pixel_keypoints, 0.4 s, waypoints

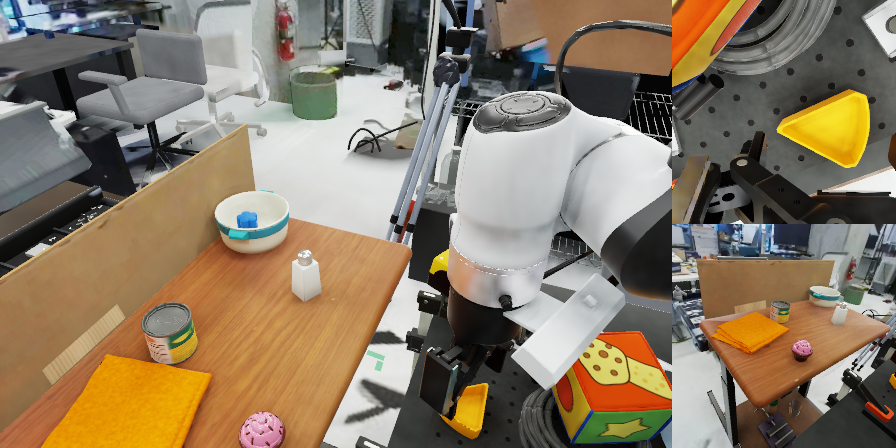R 160 198 561, 4 84 55, -75 39 -53, 89. Camera 507, 0 -84 -55

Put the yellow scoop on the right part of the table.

R644666532655735524603808531
